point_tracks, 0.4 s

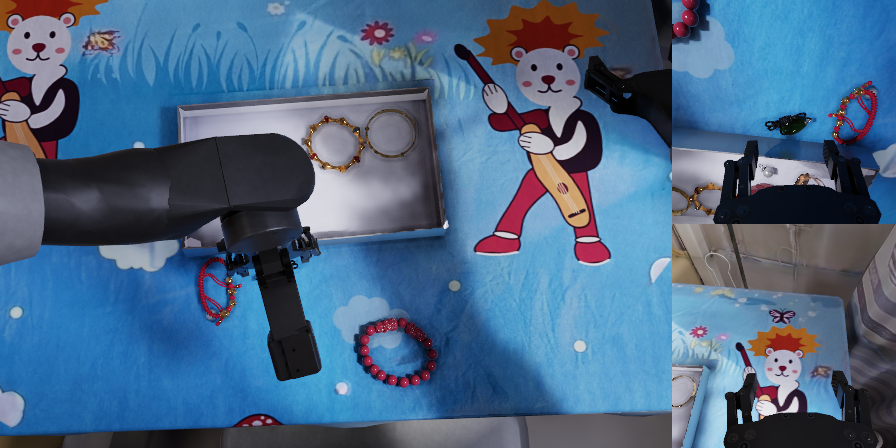R 287 -156 769, -10 -62 77, 99 -15 1, 72. L -68 40 878, -1 24 97, -97 23 -7, 60. Camera 906, 0 -29 -96
0: (693.1, 128.1, 0.676)
1: (589.2, 68.2, 0.769)
2: (684.3, 54.3, 0.770)
10: (265.9, 236.3, 0.762)
11: (237.8, 269.4, 0.875)
12: (309.2, 252.5, 0.881)

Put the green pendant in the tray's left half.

10: (269.1, 247.2, 0.799)
11: (241.5, 278.1, 0.912)
12: (310.4, 261.7, 0.918)
